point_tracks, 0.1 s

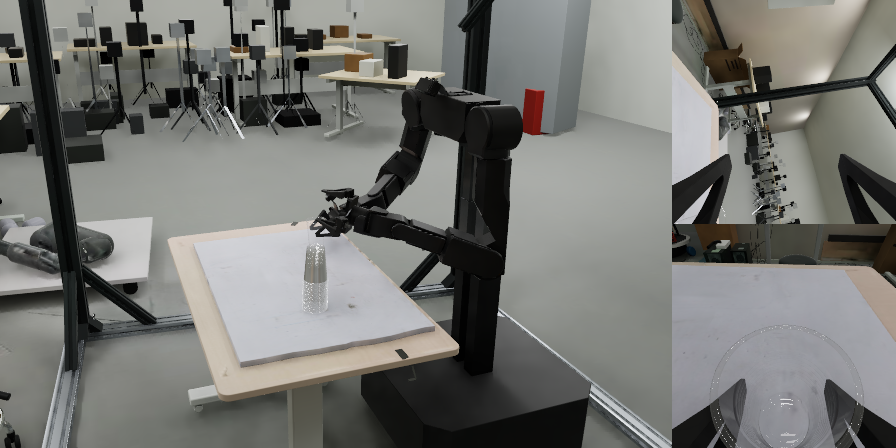R -66 21 2199, -89 43 -18, -34 -34 88, 60. L -38 -51 1887, -92 -29 26, 20 -93 -32, 84. Camera 847, 0 -94 -34
0: (348.0, 215.0, 2.220)
1: (319.8, 234.6, 2.164)
2: (312.3, 226.3, 2.234)
10: (362.1, 218.0, 1.856)
11: (326.3, 188.7, 1.870)
12: (319.2, 223.0, 1.903)

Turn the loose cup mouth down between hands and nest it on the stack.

0: (347.8, 211.3, 2.213)
1: (319.5, 230.4, 2.156)
2: (312.1, 222.8, 2.226)
10: (362.1, 218.0, 1.856)
11: (326.3, 188.6, 1.870)
12: (319.2, 223.1, 1.903)
